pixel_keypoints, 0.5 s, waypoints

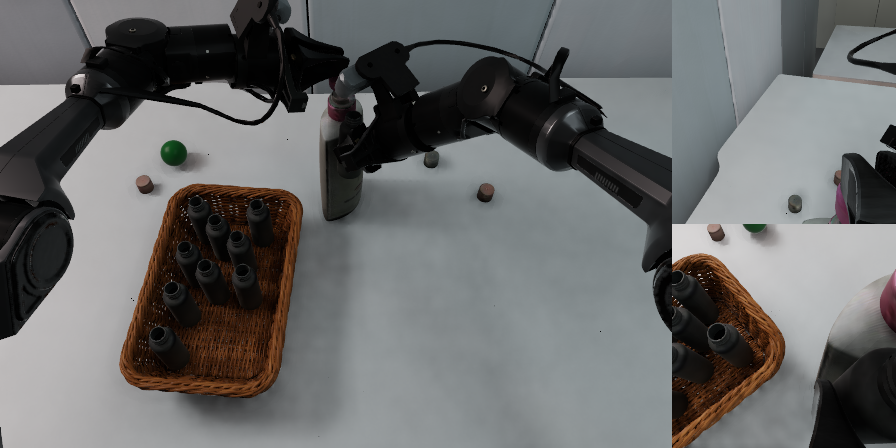R 21 -96 676, -58 8 81, 69 -49 54, 30. L 0 -189 626, 91 -12 41, 34 79 -52, 9. Camera 696, -1 -55 -84

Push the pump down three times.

R586354498508398502528380493 L400256500504266500497247497
